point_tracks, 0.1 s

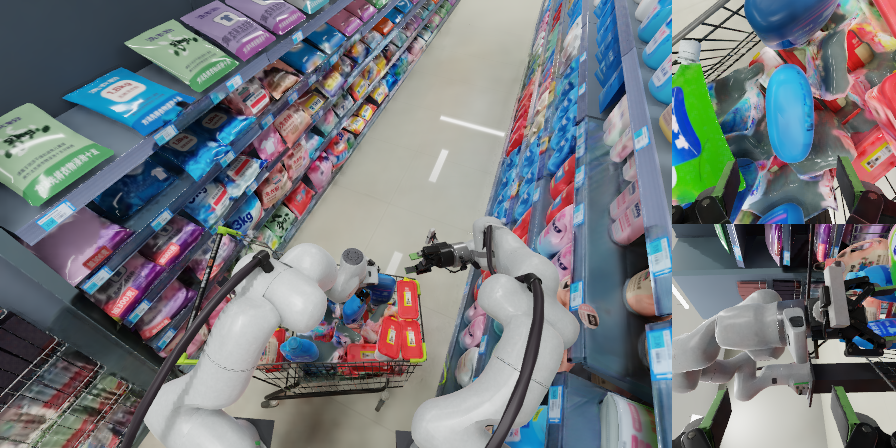R 255 143 1190, -98 16 -15, -2 63 78, 88. L 72 286 1347, 6 53 85, 73 55 -39, 87. Camera 2151, 2 -63 -78
0: (438.7, 258.2, 1.208)
1: (410.2, 255.6, 1.148)
2: (404.7, 271.7, 1.232)
10: (353.5, 283.4, 1.245)
11: (364.0, 303.3, 1.326)
12: (343.9, 286.4, 1.368)

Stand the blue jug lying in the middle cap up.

0: (438.7, 258.2, 1.208)
1: (410.3, 255.6, 1.148)
2: (404.7, 271.6, 1.232)
10: (355.2, 284.5, 1.264)
11: (366.2, 304.2, 1.342)
12: (346.0, 288.1, 1.386)
